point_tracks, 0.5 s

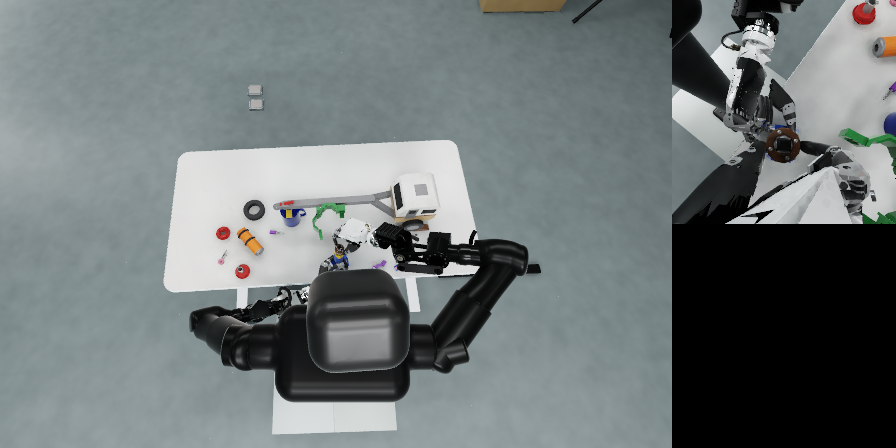R 12 79 1047, -42 58 70, -62 -74 24, 30, tips -17 118 199, -17 165 214, -29 117 165, -49 121 160, -70 124 156. L 8 122 1160, 24 -80 55, 97 26 -5, 32, tips 20 104 206, 21 167 209, 30 114 158, 51 119 153, 72 125 149. Camera 1207, 1 -35 -94
0: (356.9, 227.3, 0.962)
1: (344.6, 254.5, 1.041)
2: (334.8, 242.7, 1.053)
3: (-0.017, 0.118, 0.199)
4: (-0.017, 0.165, 0.214)
5: (-0.029, 0.117, 0.165)
6: (-0.049, 0.121, 0.160)
7: (-0.070, 0.124, 0.156)
10: (329.7, 289.2, 1.094)
11: (345.3, 260.4, 1.158)
12: (331.1, 256.5, 1.161)
13: (0.020, 0.104, 0.206)
14: (0.021, 0.167, 0.209)
15: (0.030, 0.114, 0.158)
16: (0.051, 0.119, 0.153)
17: (0.072, 0.125, 0.149)

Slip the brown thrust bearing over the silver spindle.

0: (356.7, 227.9, 0.969)
1: (341.5, 251.4, 1.051)
2: (337.6, 246.7, 1.056)
3: (-0.017, 0.117, 0.199)
4: (-0.017, 0.166, 0.214)
10: (329.7, 289.2, 1.094)
11: (340.9, 259.2, 1.159)
12: (335.5, 257.7, 1.160)
13: (0.019, 0.104, 0.206)
15: (0.030, 0.114, 0.157)
